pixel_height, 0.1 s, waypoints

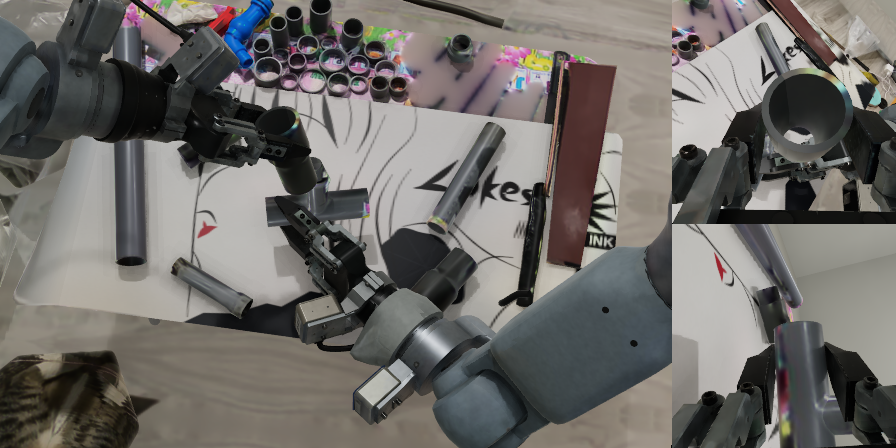R -57 975 356, -67 16 73, 3 -97 25, 33. L -43 830 379, 77 62 11, 45 -43 -78, 43. Camera 1043, 0 94 33, 100 0 0

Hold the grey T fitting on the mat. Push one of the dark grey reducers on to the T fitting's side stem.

R279219072509499500467 L291137213501500500457
